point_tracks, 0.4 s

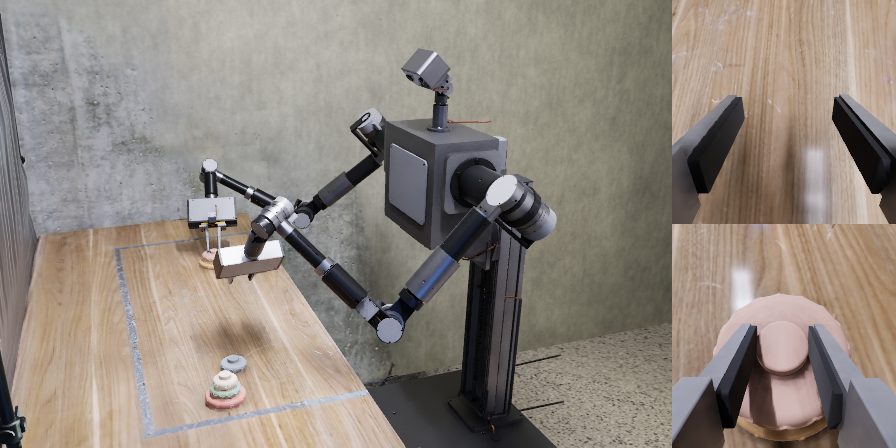R -381 73 2111, 12 90 -41, -99 6 -16, 24. L -241 137 1705, -28 44 85, 92 -13 37, 44. Base. Head 0 46. Camera 849, 0 -94 -34
0: (212.2, 212.8, 2.160)
1: (221.1, 246.8, 2.115)
2: (206.8, 247.7, 2.108)
10: (248.6, 259.6, 1.603)
11: (252.8, 276.3, 1.717)
12: (228.0, 280.4, 1.693)
base: (0.000, 0.000, 0.000)
head: (0.000, 0.800)

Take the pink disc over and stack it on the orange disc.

0: (212.2, 214.2, 2.162)
1: (217.2, 248.5, 2.114)
2: (210.7, 248.9, 2.111)
10: (248.5, 259.5, 1.602)
11: (252.5, 276.4, 1.716)
12: (228.3, 280.3, 1.694)
head: (0.000, 0.798)
